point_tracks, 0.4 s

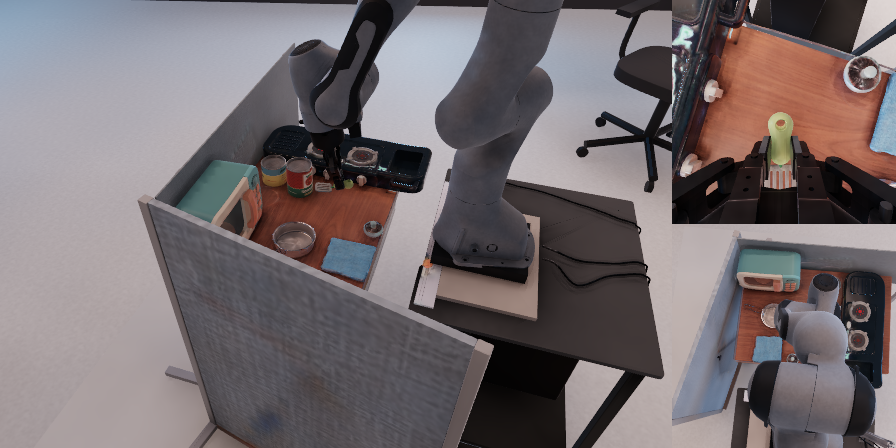R 7 -106 1235, 21 75 63, 0 64 -77, 17. Camera 836, 1 -74 -67
0: (327.8, 136.6, 1.159)
1: (338.8, 175.0, 1.249)
2: (338.8, 184.0, 1.220)

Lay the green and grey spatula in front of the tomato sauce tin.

0: (326.9, 139.1, 1.173)
1: (337.8, 178.8, 1.257)
2: (337.8, 183.7, 1.241)
